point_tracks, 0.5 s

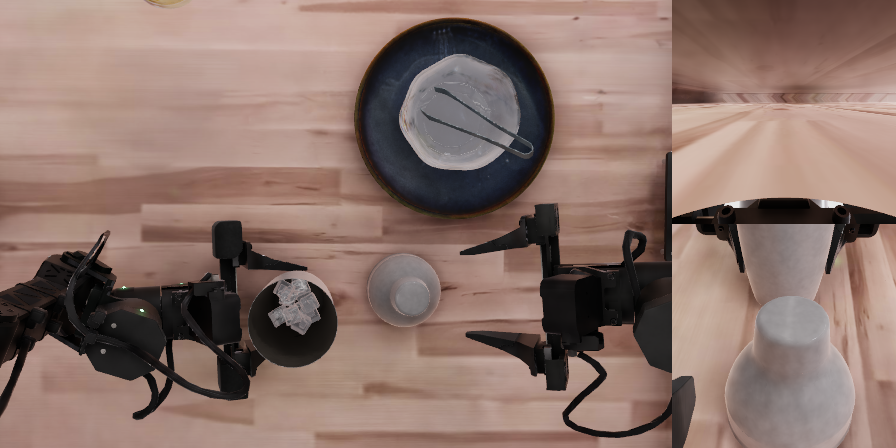R 142 72 632, -91 6 41, -7 -100 -3, 79. L -43 87 689, 96 -4 27, -4 -100 -3, 70. Camera 722, 2 2 -100
0: (603.8, 293.2, 0.583)
1: (478.7, 342.9, 0.633)
2: (472.2, 245.7, 0.631)
10: (186.0, 310.8, 0.657)
11: (295.8, 261.7, 0.688)
12: (298.9, 342.5, 0.690)

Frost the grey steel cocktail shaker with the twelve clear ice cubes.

0: (571.4, 292.1, 0.598)
1: (451.2, 343.6, 0.643)
2: (443.4, 247.8, 0.640)
10: (185.8, 310.5, 0.656)
11: (295.7, 264.2, 0.688)
12: (298.6, 339.6, 0.690)
